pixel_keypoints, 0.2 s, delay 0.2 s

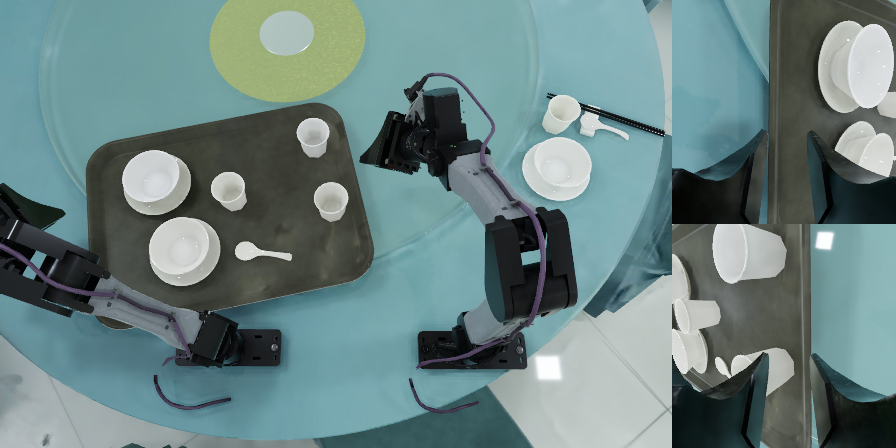R 71 -127 1018, -62 -21 76, 75 13 65, 34. L -536 -15 986, 31 -47 83, 78 -38 -50, 32. Camera 1003, -3 -35 -94

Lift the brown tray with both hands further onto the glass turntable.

R577421528524402522539409520 L172541535235485521224502529
